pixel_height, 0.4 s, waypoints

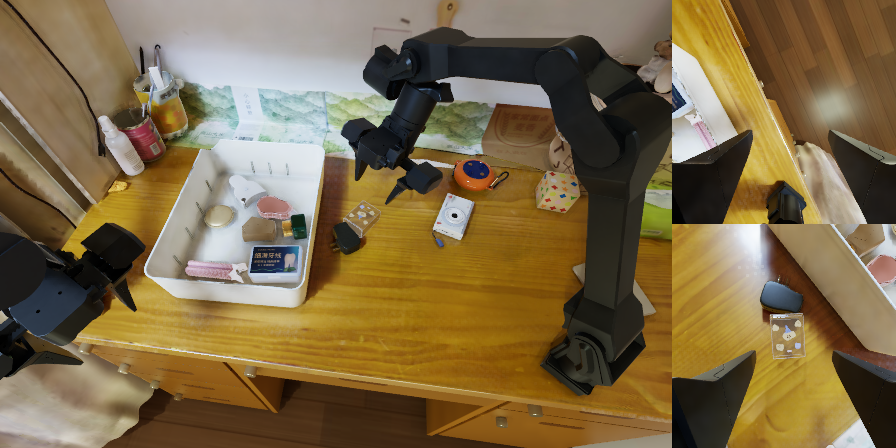R 70 476 435, -32 92 -21, -71 -9 70, 70. L -275 403 142, 22 97 -14, -53 0 -85, 70. Camera 566, 0 81 59, 100 0 0

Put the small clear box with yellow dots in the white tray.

R377188086500497499501 L101330164500500500501
